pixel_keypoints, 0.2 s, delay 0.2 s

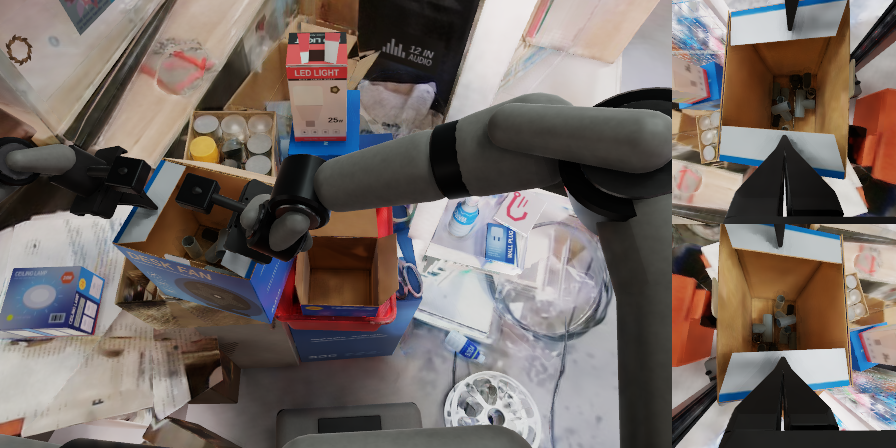R -141 10 647, -45 15 88, 29 -91 31, 0. L -291 -28 662, 52 38 76, -21 92 -32, 0. Camera 1023, 0 -48 -87

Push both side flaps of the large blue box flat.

R431489500406519500411502500 L242422511315485509319468509
